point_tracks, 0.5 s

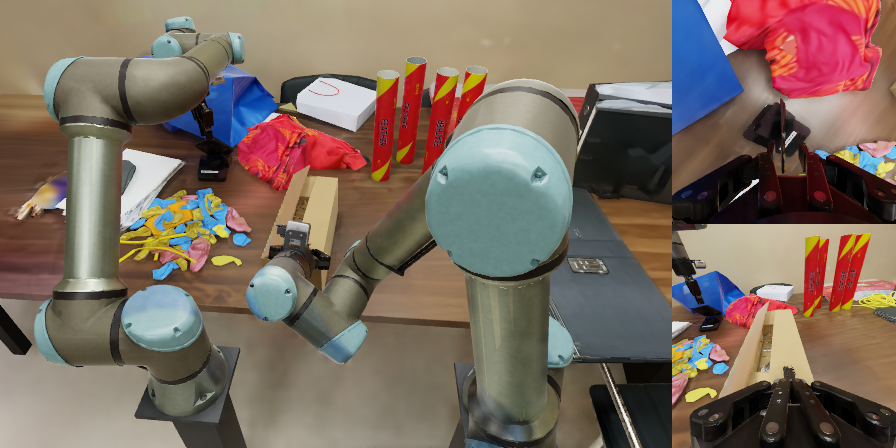R -66 55 958, 10 -17 98, 98 17 -7, 0. L -397 -278 1358, 8 83 55, 57 41 -71, 35. Camera 822, 0 -75 -66
0: (295.0, 263.9, 0.840)
1: (301.1, 248.5, 0.959)
2: (310.2, 250.2, 0.957)
10: (196.7, 94.5, 1.292)
11: (210.0, 135.8, 1.338)
12: (203.4, 131.1, 1.377)

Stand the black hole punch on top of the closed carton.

10: (200.5, 105.3, 1.312)
11: (213.5, 145.6, 1.358)
12: (207.0, 140.5, 1.398)
